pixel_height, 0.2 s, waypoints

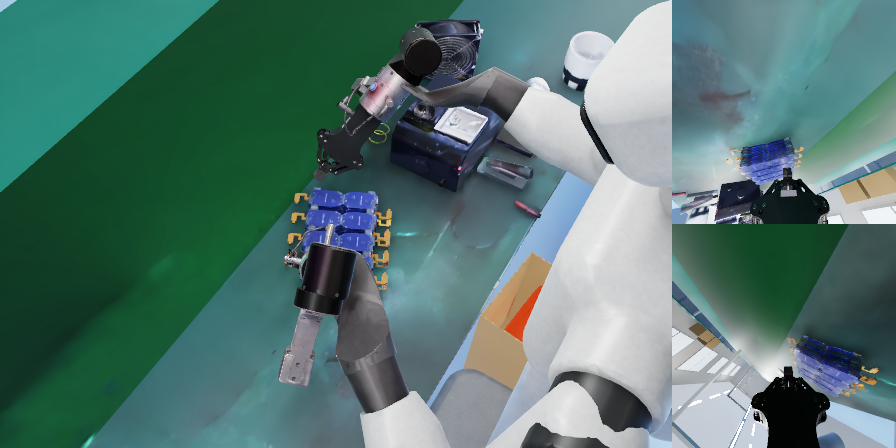R -31 951 772, -62 68 -40, 78 56 -27, 0. L -38 964 609, -9 81 58, -97 -20 13, 0. Camera 1040, 0 82 58, 100 1 0

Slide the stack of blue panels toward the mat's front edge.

R322169083511500493500 L312266074490494513500
